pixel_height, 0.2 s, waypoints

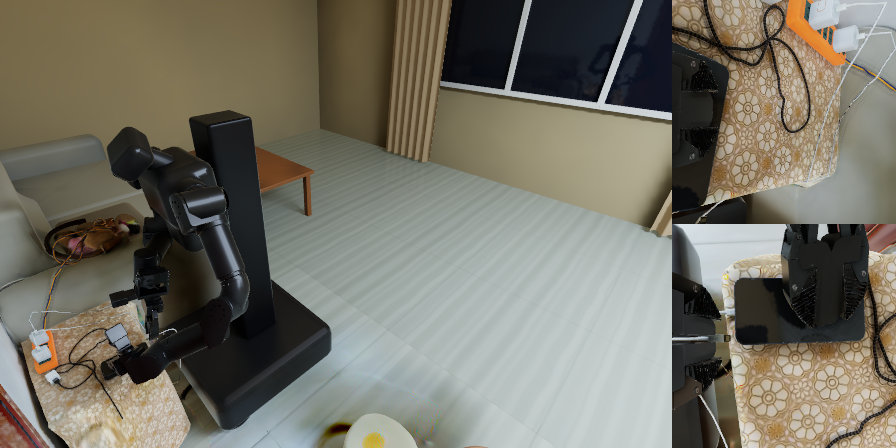R -677 1021 910, -21 96 -17, -62 0 79, 7. L -753 1031 816, -66 54 52, 63 2 78, 0. Camera 1065, 0 52 86, 100 0 0

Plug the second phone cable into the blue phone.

R155336042500499499493 L123360020499500497500
